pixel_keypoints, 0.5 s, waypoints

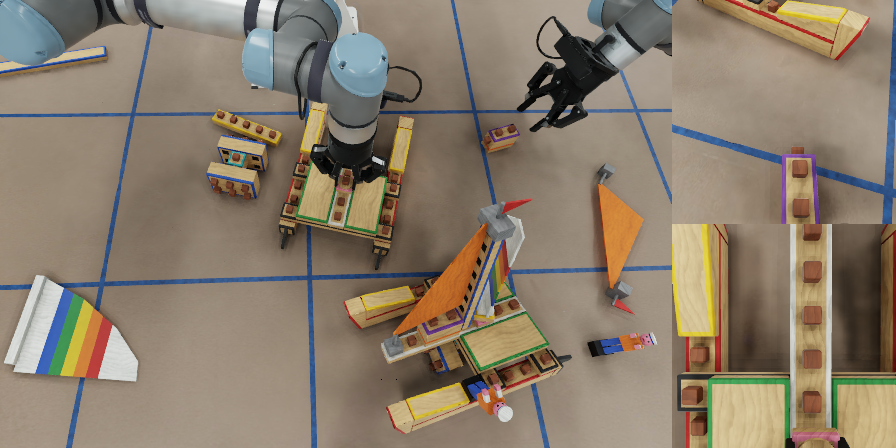R 19 -82 833, -4 41 91, 98 20 -5, 31. L 413 -228 926, -52 49 70, -32 -87 37, 54. Camera 816, 5 -41 -91

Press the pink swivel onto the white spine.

R513388511504439508514441510 L742282500682322501700364499
